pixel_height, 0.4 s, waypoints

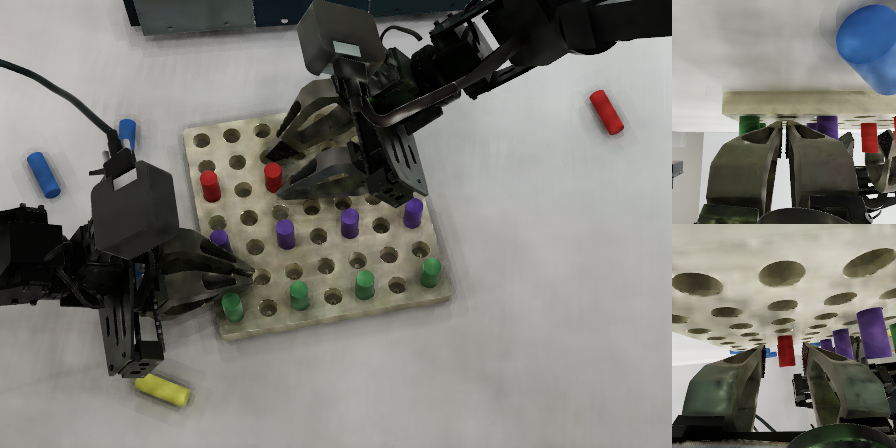R -40 669 356, -78 59 -21, 18 -11 -98, 31. L -77 675 266, 82 56 16, -19 0 98, 2. Camera 702, 0 91 42, 100 0 0

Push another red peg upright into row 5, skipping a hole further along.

R359134074495504480501 L232284020498500503501
